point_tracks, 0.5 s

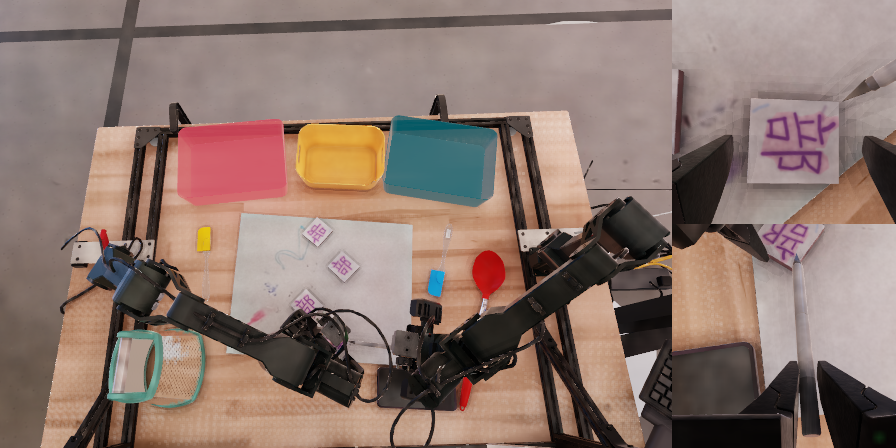R 125 244 851, -47 21 86, 17 -93 32, 8. L -11 250 906, 28 5 96, 73 64 -24, 69. Camera 972, -2 -33 -94
0: (441.4, 350.8, 0.748)
1: (399.0, 355.8, 0.846)
2: (400.7, 341.2, 0.855)
10: (311.9, 357.5, 0.791)
11: (346.2, 358.8, 0.895)
12: (315.6, 328.8, 0.917)

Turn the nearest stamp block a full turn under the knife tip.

0: (432.3, 350.2, 0.763)
1: (392.1, 353.3, 0.862)
2: (393.4, 343.1, 0.869)
10: (312.1, 358.0, 0.804)
11: (341.9, 355.0, 0.911)
12: (319.7, 333.1, 0.927)
